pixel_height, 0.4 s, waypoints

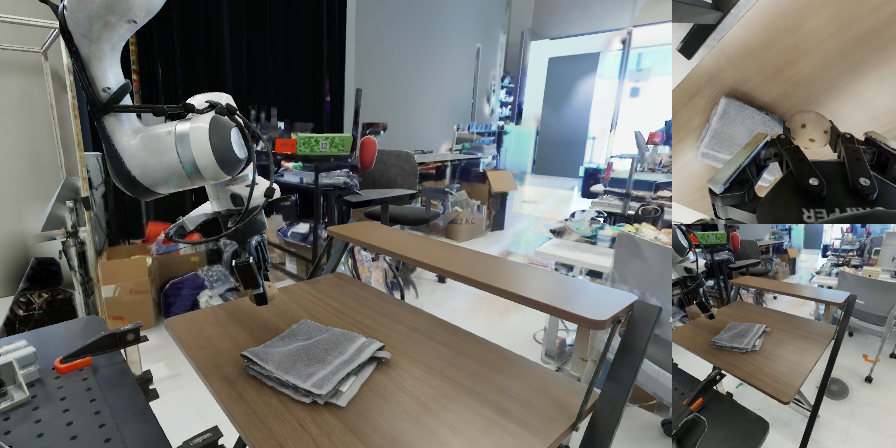R -131 296 672, 20 98 2, 0 -2 100, 45. Camera 379, 0 24 97, 100 0 0

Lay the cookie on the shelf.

R338256146500463491460
